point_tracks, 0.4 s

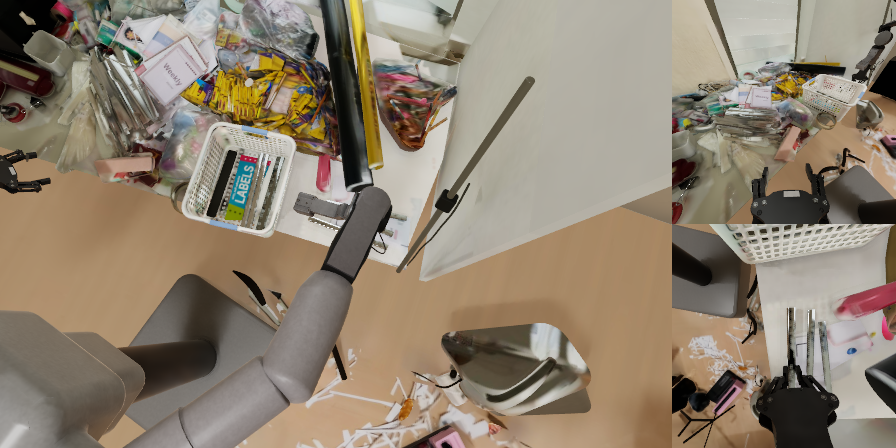R 33 21 1053, -9 17 98, 37 -91 20, 14. L -689 -127 974, 69 -30 66, 55 81 -21, 70. Camera 1064, -1 -23 -97
0: (355.8, 223.9, 0.935)
1: (346.8, 238.6, 1.049)
2: (351.7, 226.1, 1.056)
10: (-29.0, 180.9, 0.896)
11: (44.6, 184.2, 0.965)
12: (28.8, 153.4, 0.984)

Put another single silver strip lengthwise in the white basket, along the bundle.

0: (354.9, 221.6, 0.916)
1: (345.7, 233.3, 1.032)
2: (349.1, 226.0, 1.036)
